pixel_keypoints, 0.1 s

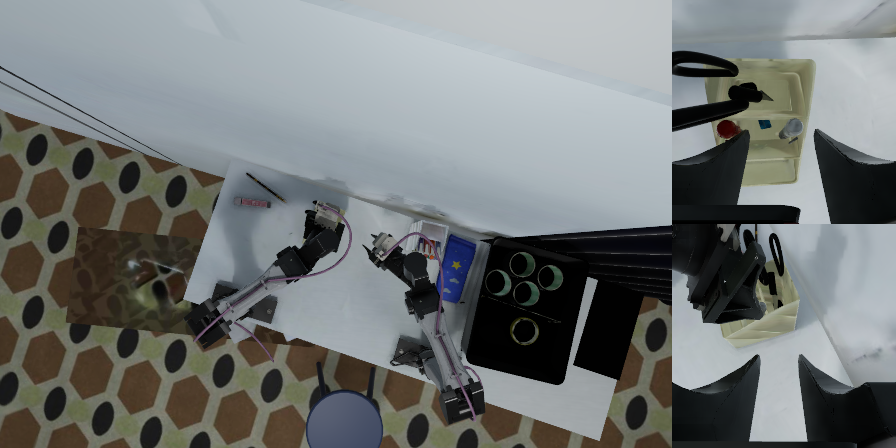R 95 51 1258, -70 -58 41, 65 -76 5, 35. L -22 12 1338, 34 -57 75, 92 37 -14, 60. Camera 1471, -1 -6 -100

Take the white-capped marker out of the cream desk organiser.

R565566500528535500538518500 L478540504504511504483498504
